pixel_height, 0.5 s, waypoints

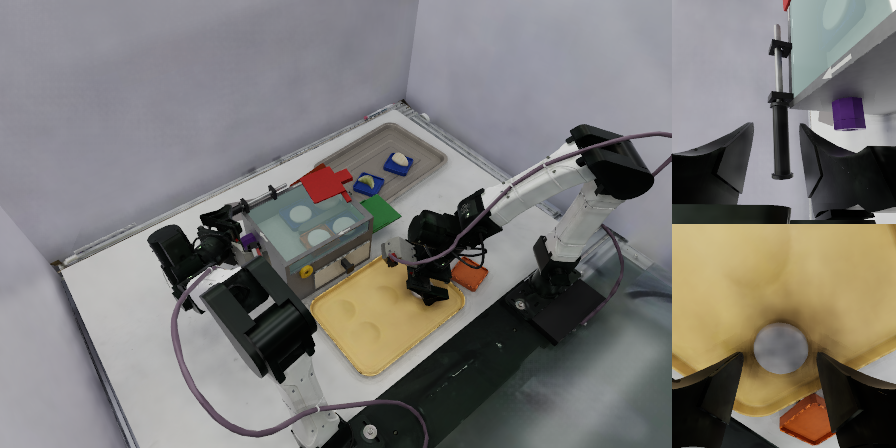R 208 883 566, -38 93 0, 2 0 100, 77. L -223 717 626, 48 14 87, 16 96 -24, 50. Camera 903, 0 76 65, 100 0 0

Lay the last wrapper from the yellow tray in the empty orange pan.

R422286020500500502501 L235228191498502497500
